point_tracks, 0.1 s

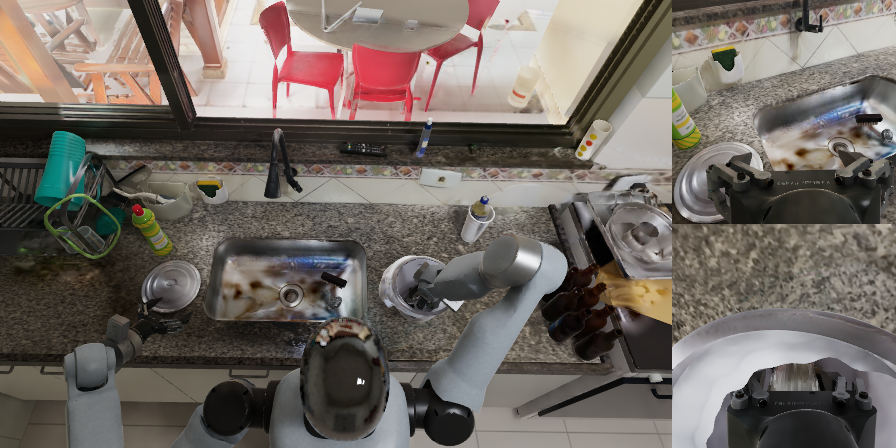R 303 255 1371, 10 35 93, -67 72 -19, 67. L -454 230 1169, 30 -30 91, 92 35 -18, 102. Camera 1479, 2 -56 -83
0: (430.0, 293.3, 1.259)
1: (434.1, 290.3, 1.379)
2: (417.9, 309.7, 1.362)
10: (147.9, 326.4, 1.061)
11: (195.9, 312.5, 1.158)
12: (159.9, 296.2, 1.181)

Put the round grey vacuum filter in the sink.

0: (430.0, 293.6, 1.263)
1: (434.2, 290.4, 1.383)
2: (417.8, 310.1, 1.366)
